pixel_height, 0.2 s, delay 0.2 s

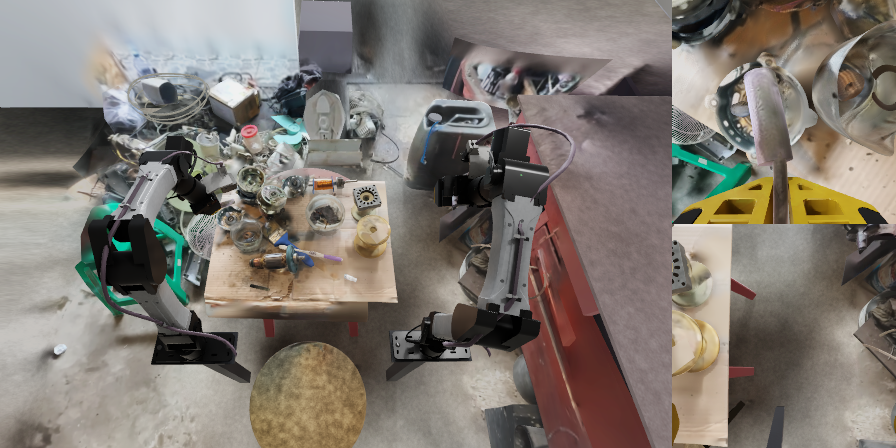R 309 665 461, -2 88 48, 100 1 3, 94. L -321 848 539, 26 95 17, 54 0 -84, 4. Camera 988, 2 87 50, 100 -2 0

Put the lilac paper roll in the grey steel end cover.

R464195322500500500501 L215205135502503494496
